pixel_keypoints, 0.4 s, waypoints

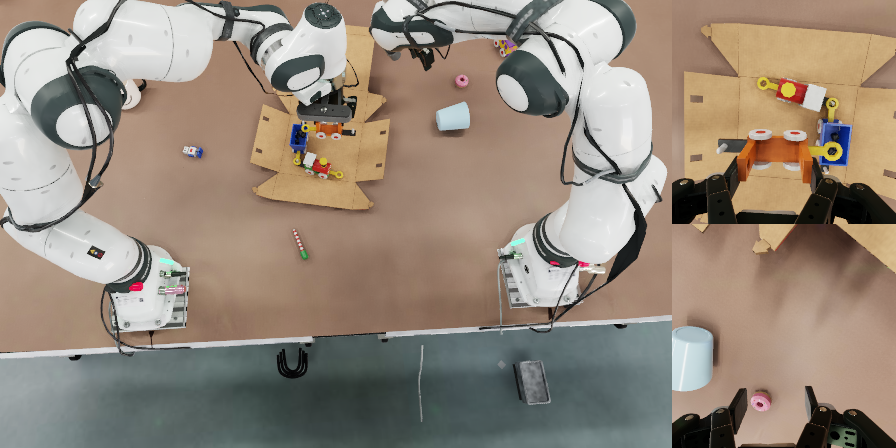R 248 -471 1227, 39 31 87, -46 -75 47, 60. L -18 -270 1115, 2 33 94, -100 -8 5, 67. Camera 1139, -1 -31 -95

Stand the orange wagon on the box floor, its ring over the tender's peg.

R598195520619249510607220513 L486284557480322552496326553
